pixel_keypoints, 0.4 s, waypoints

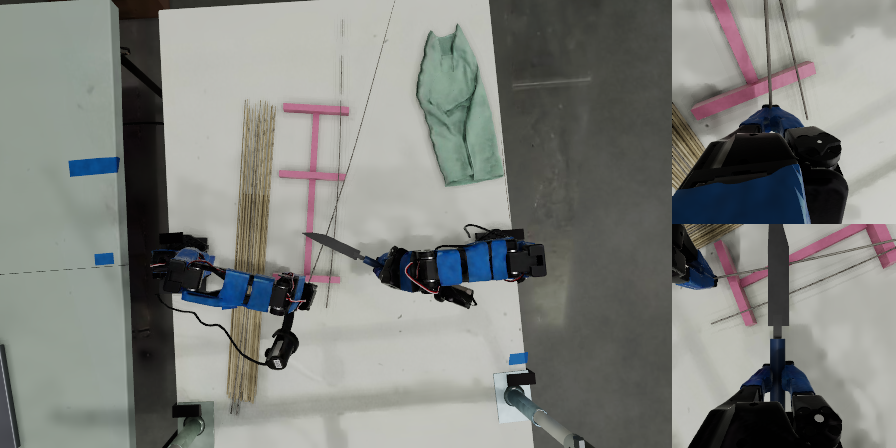R 89 76 696, -33 7 94, 42 -88 22, 15. L -49 134 732, 22 10 97, 91 35 -24, 2. Camera 809, 1 -6 -100

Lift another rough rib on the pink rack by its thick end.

R560576507529579509532565504 L455601496480596497472592495
